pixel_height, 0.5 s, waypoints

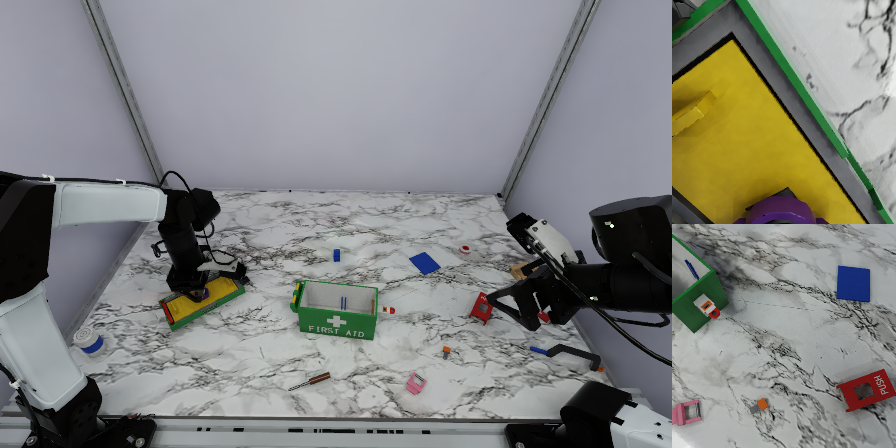R 286 406 335, -43 69 58, 81 1 59, 95. L -300 593 468, -1 100 1, 8 1 -100, 49. Camera 643, 1 65 76, 100 -1 0

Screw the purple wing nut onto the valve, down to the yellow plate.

R512285237500500500500 L200291046499597500456
